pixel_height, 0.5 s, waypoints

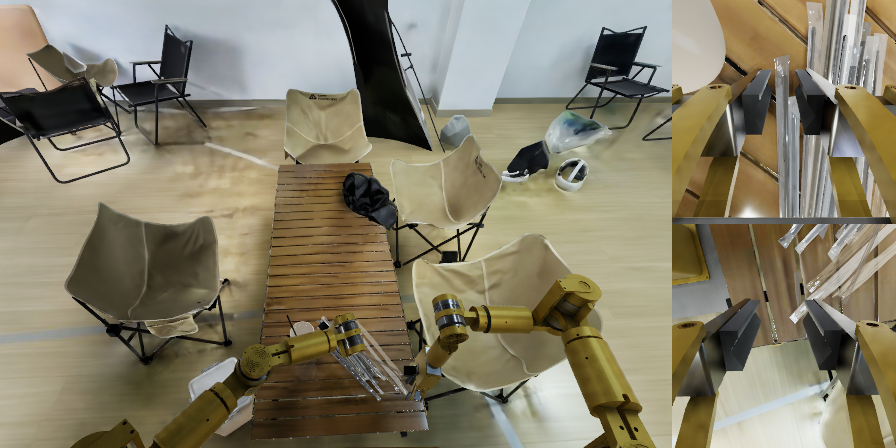R 248 1116 386, -10 99 2, 13 -1 99, 35. L -19 1232 593, -16 95 28, 74 -7 67, 20. Camera 1252, 1 71 70, 100 -2 0

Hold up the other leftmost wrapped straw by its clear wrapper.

R410390136500500500501 L325343015500501500483
